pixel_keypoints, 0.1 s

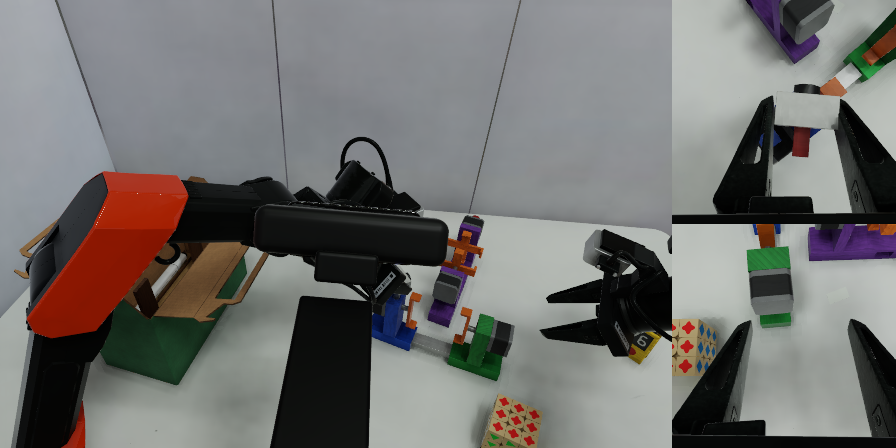R 292 121 583, -68 24 69, 49 -56 67, 58. L 82 81 637, 61 37 70, 47 55 -70, 34. Camera 593, 0 -78 -63

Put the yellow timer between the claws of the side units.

R856625499741668510754607509 L507544500561591519553578482
